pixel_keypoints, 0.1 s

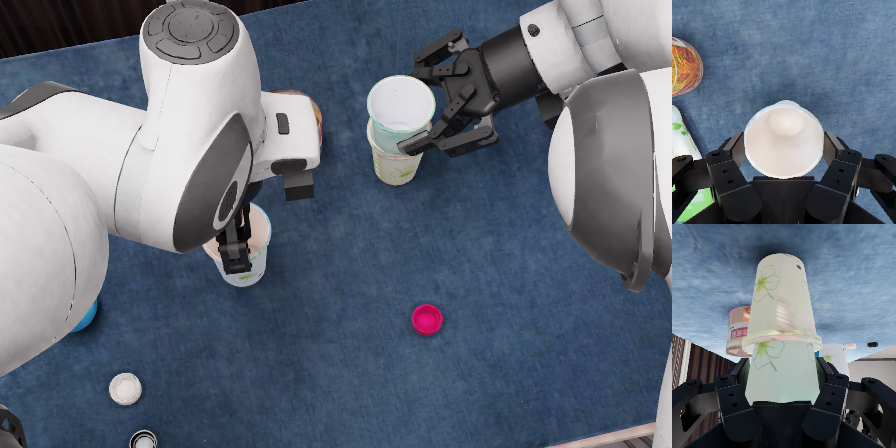R 75 -115 1084, -85 37 37, 20 88 -42, 58. L -102 4 1006, 0 44 90, 14 89 -43, 68. Camera 1038, 0 -43 -90

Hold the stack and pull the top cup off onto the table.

R668272500559295501577391499 L385443523403585521394466521
